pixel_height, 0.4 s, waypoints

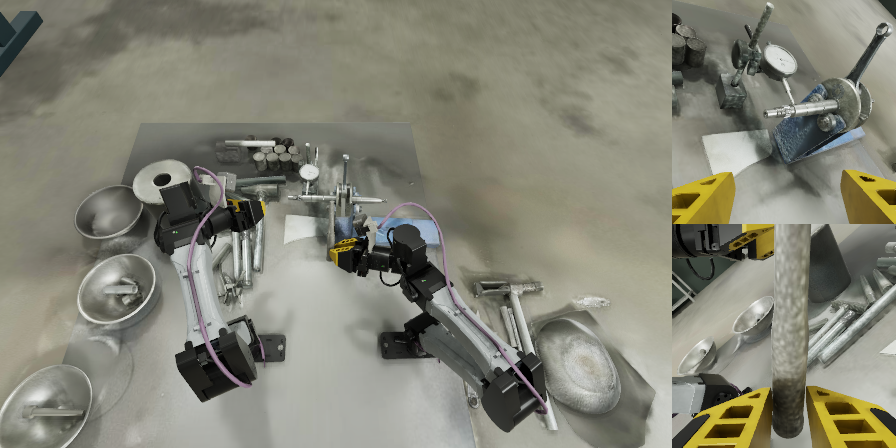R 16 733 369, -95 18 26, 32 50 80, 19. L -186 686 468, 61 41 68, 77 -51 -39, 56. Camera 969, 2 85 52, 100 -2 0

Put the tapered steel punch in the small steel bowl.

R335251240504497502481 L314239280524564480505
